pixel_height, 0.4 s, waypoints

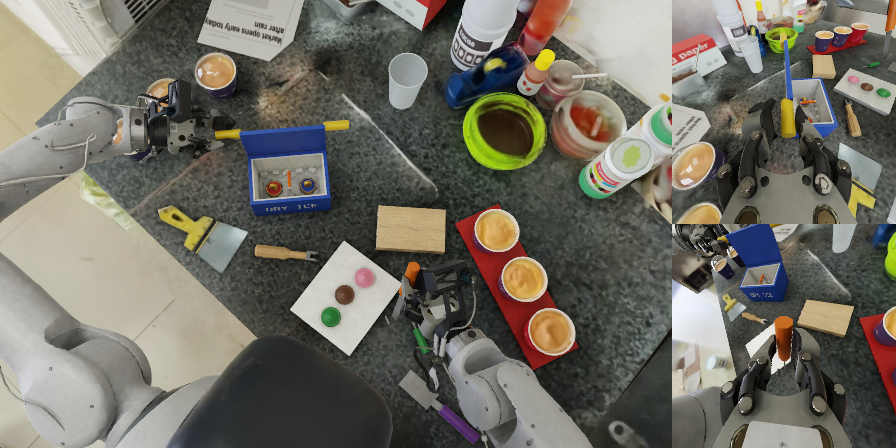R 129 983 167, -44 47 77, 89 32 32, 20. L -199 999 447, 96 26 9, 9 2 -100, 24. Camera 1174, 0 97 26, 100 0 0

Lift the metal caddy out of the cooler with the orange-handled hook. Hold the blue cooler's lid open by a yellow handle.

R395260207518495479480 L230134174500500500498
